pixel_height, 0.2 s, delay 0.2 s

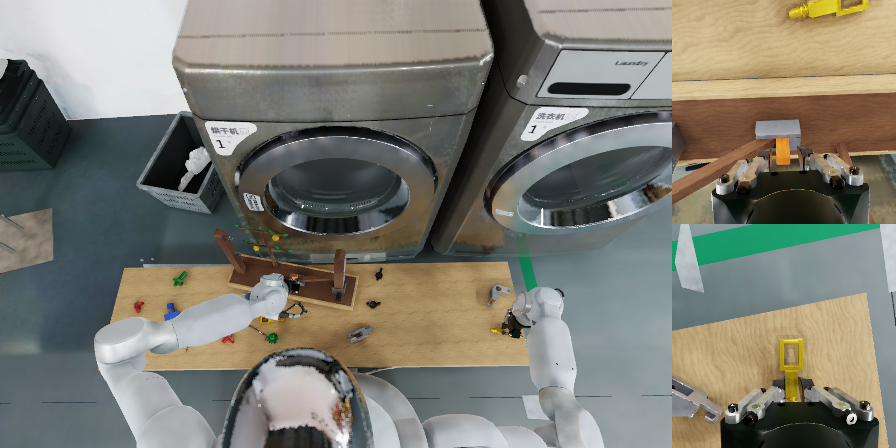R 535 1357 309, -1 100 0, -17 -1 -99, 14. L -173 1284 472, 11 86 50, -98 1 20, 28. Camera 1491, -2 88 47, 100 2 0

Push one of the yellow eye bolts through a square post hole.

R491328166504475495486 L294283240492510484501
